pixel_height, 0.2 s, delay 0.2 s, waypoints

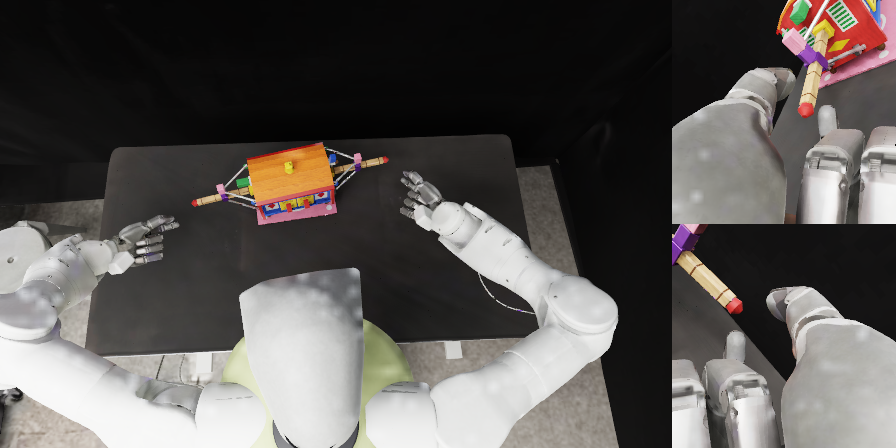R 190 1066 503, -69 1 72, -1 -100 0, 31, tips -42 -72 200, -38 -110 198, -20 -74 103, 1 -77 96, 20 -84 87. L -387 1068 378, 91 -1 41, 2 100 0, 30, tips -46 73 199, -43 111 199, -20 74 102, 0 76 96, 18 82 86. Camera 1217, 1 94 33, 100 -1 0

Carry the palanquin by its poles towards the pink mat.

done
